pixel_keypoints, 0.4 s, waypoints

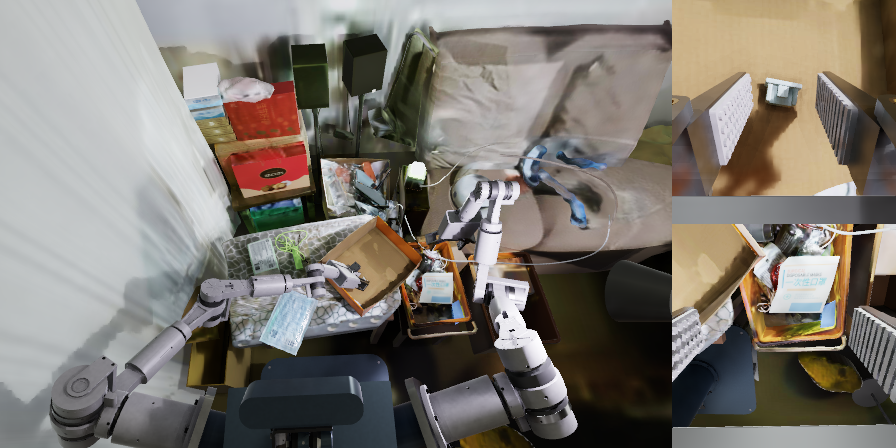R 348 76 1179, -2 49 87, 100 -3 4, 81. L 94 202 1354, 50 22 84, 63 58 -52, 39. Camera 1331, 0 -47 -88

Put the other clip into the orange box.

R619509500592536500623535500 L492555422509580431495562433
